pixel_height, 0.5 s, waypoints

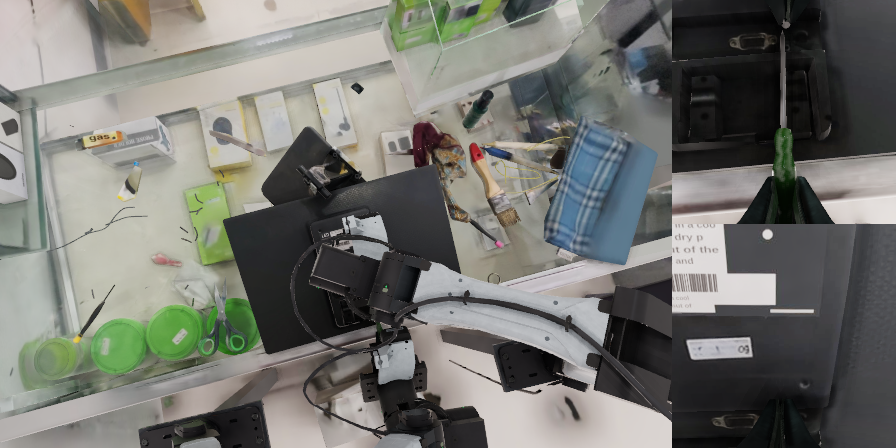R 58 784 66, -4 98 19, 96 -1 27, 3. L 77 800 -43, -15 64 75, 98 1 18, 10. Camera 842, 0 98 19, 100 0 0

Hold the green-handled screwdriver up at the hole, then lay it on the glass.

R370274057500500500515 L382339042500500500490
